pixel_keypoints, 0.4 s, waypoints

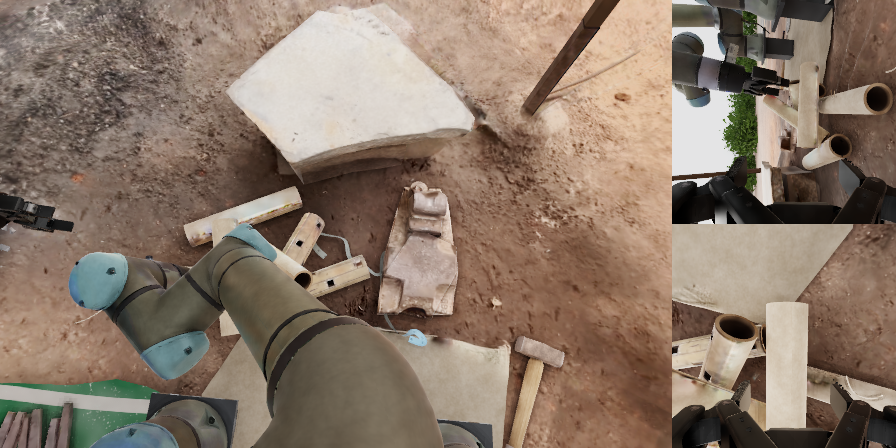R -256 136 824, 18 20 96, -97 19 14, 79. L -559 -7 822, 98 17 14, -19 30 93, 88. Camera 796, -2 -33 -94

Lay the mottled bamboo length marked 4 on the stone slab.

R351595530404593525358606526 L166480501241506500218482500
